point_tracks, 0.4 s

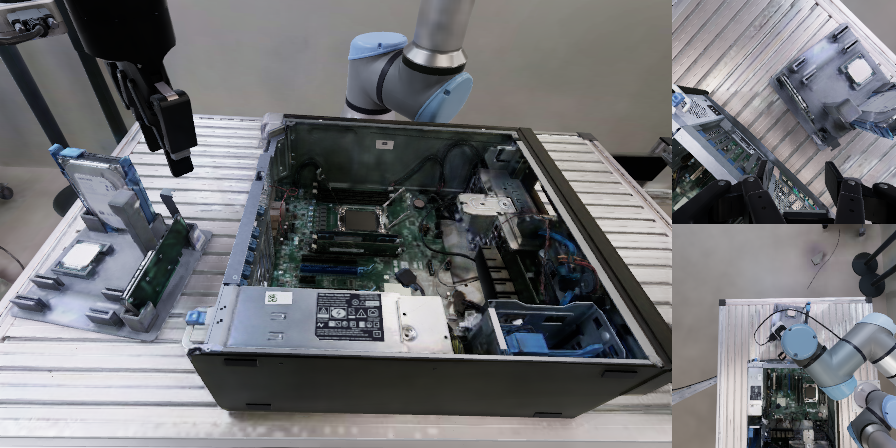R -191 -80 398, -6 69 72, -68 -56 48, 58. Camera 476, 6 -69 -72
0: (131.6, 42.9, 0.312)
1: (185.9, 170.6, 0.380)
2: (155.5, 139.4, 0.417)

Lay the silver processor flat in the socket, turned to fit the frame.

0: (-44.7, 51.3, 0.314)
1: (53.9, 171.1, 0.390)
2: (10.7, 149.5, 0.412)
